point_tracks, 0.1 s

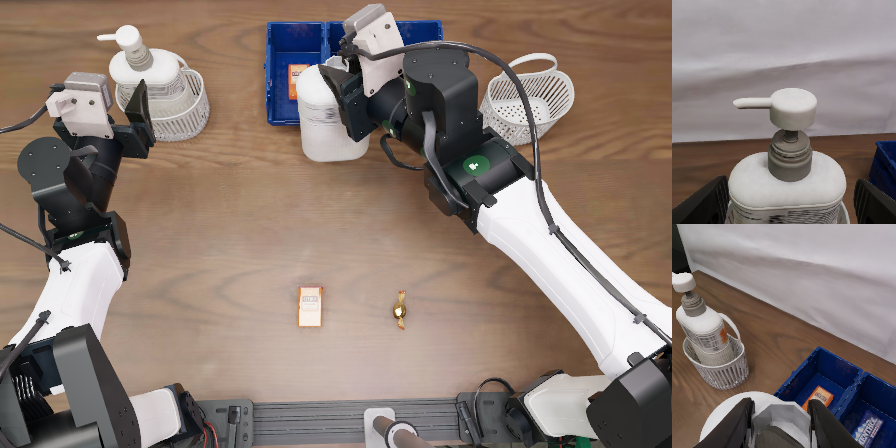R 0 -190 689, -62 -58 53, 76 -60 24, 28. L -290 -182 764, 9 -91 40, 100 8 -4, 60. Camera 908, 1 -29 -96
0: (404.3, 113.4, 0.626)
1: (320.5, 76.8, 0.683)
2: (350.8, 55.3, 0.695)
10: (95.2, 165.8, 0.716)
11: (148.1, 89.7, 0.762)
12: (89.7, 85.2, 0.766)

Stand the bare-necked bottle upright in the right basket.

0: (471.6, 96.8, 0.608)
1: (384.7, 51.7, 0.660)
2: (396.8, 41.5, 0.664)
10: (90.5, 167.3, 0.707)
11: (144.6, 89.3, 0.751)
12: (84.6, 83.8, 0.754)
